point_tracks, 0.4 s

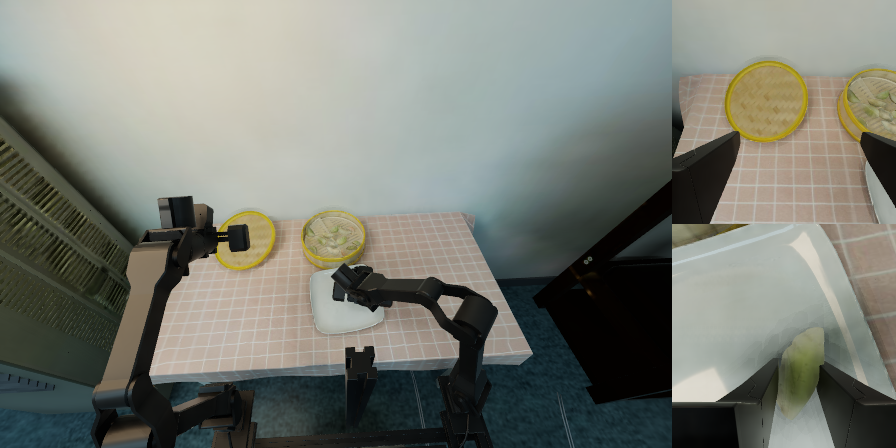R 88 238 886, 6 23 97, 99 10 -8, 21. L -298 30 670, -2 -12 99, 100 -8 1, 85. Camera 855, -3 -67 -74
0: (363.2, 294.8, 0.769)
1: (355.7, 292.7, 0.887)
2: (367.7, 294.2, 0.884)
10: (196.9, 244.8, 0.551)
11: (241.1, 234.2, 0.670)
12: (200.4, 237.2, 0.669)

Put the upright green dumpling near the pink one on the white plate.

0: (362.9, 296.1, 0.776)
1: (353.7, 293.8, 0.895)
2: (369.6, 295.7, 0.891)
10: (196.9, 244.8, 0.550)
11: (241.1, 234.1, 0.670)
12: (200.3, 237.2, 0.669)
